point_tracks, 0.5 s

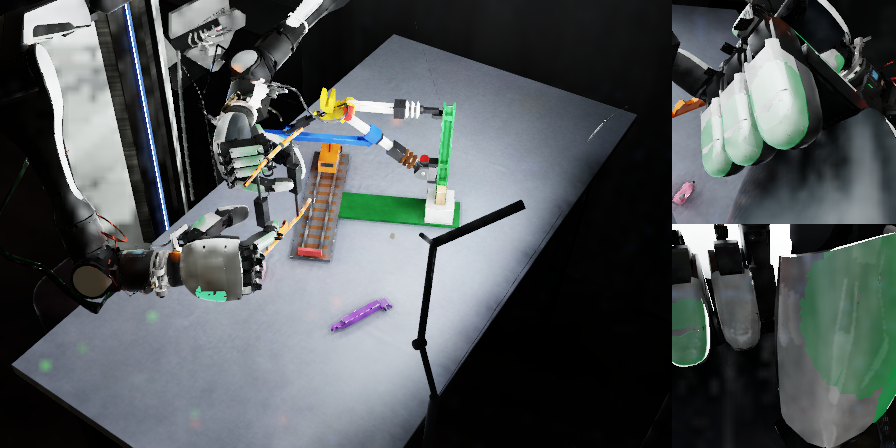R -118 -4 1179, 50 -78 37, -85 -36 39, 37, tips 33 103 74, 35 41 79, 22 75 8, 38 73 -4, 53 71 -16. L -67 -71 1236, 74 67 3, -53 62 -58, 12, tips 28 -92 77, 26 -53 78, 19 -74 16, 36 -73 4, 52 -73 -7. Camera 1044, 0 -71 -70
0: (212.5, 285.7, 1.135)
1: (272.9, 228.1, 1.168)
2: (242.1, 214.4, 1.191)
3: (0.033, 0.103, 0.074)
4: (0.035, 0.041, 0.079)
5: (0.022, 0.075, 0.008)
6: (0.038, 0.073, -0.004)
7: (0.053, 0.071, -0.016)
10: (237.0, 128.0, 1.233)
11: (287.9, 185.1, 1.227)
12: (299.5, 173.2, 1.245)
13: (0.028, -0.092, 0.077)
14: (0.026, -0.053, 0.078)
15: (0.019, -0.074, 0.016)
16: (0.036, -0.073, 0.004)
17: (0.052, -0.073, -0.007)

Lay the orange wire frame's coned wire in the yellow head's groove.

0: (216.4, 278.7, 1.138)
1: (278.4, 222.3, 1.170)
2: (244.4, 207.3, 1.195)
4: (0.035, 0.042, 0.079)
10: (236.9, 128.1, 1.233)
11: (290.0, 183.1, 1.230)
12: (297.4, 175.4, 1.242)
